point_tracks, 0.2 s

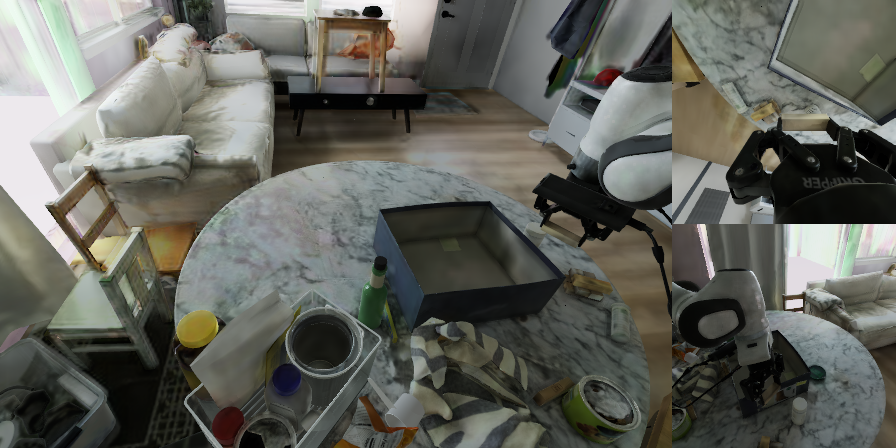R 483 20 709, 12 68 73, -64 -51 58, 74. Camera 585, 5 -78 -63
0: (585.8, 191.6, 0.622)
1: (585.2, 245.4, 0.682)
2: (540.0, 222.5, 0.736)

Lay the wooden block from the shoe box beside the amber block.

0: (598.5, 199.8, 0.634)
1: (584.9, 245.7, 0.709)
2: (558.2, 234.0, 0.736)
